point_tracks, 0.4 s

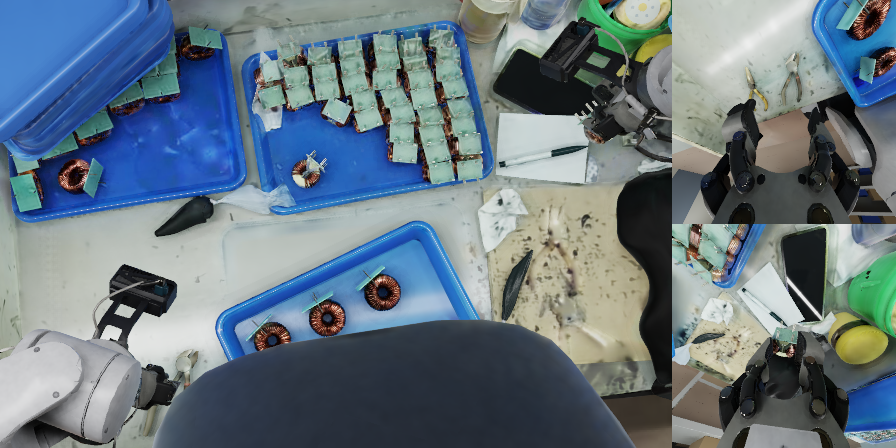R 340 -141 953, -16 5 99, 63 -77 14, 32. L -232 187 886, 0 18 98, 95 31 -5, 66. Camera 1034, 0 -18 -98
0: (652.6, 94.3, 0.835)
1: (586.7, 130.1, 0.949)
2: (609.8, 100.2, 0.957)
10: (115.2, 381.3, 0.768)
11: (177.5, 390.0, 0.884)
12: (110.8, 367.1, 0.889)

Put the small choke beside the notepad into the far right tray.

0: (552.9, 100.7, 0.826)
1: (505.1, 131.0, 0.942)
2: (510.7, 117.3, 0.945)
10: (115.3, 381.2, 0.769)
11: (177.8, 390.0, 0.884)
12: (110.7, 367.0, 0.889)
